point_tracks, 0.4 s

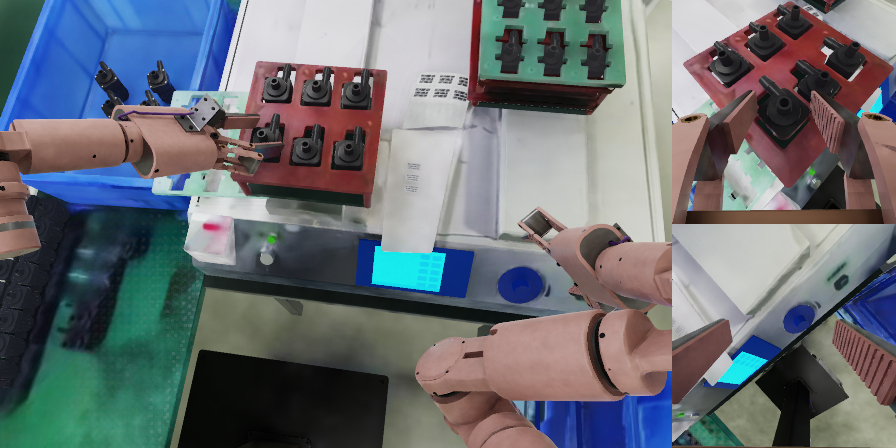R 282 48 619, 12 4 99, 63 77 -11, 81. L -100 -120 641, 61 -18 77, 62 72 -31, 49. Camera 875, -7 -33 -94
0: (588.8, 265.1, 0.500)
1: (525.1, 231.0, 0.625)
2: (577.6, 291.3, 0.614)
10: (187.3, 139.1, 0.548)
11: (277.2, 152.3, 0.630)
12: (248.3, 118.7, 0.652)

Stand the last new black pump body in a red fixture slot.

0: (588.6, 265.1, 0.500)
1: (524.9, 231.1, 0.625)
2: (577.4, 291.3, 0.614)
10: (191.7, 145.1, 0.562)
11: (269.9, 147.3, 0.652)
12: (258.6, 134.2, 0.660)
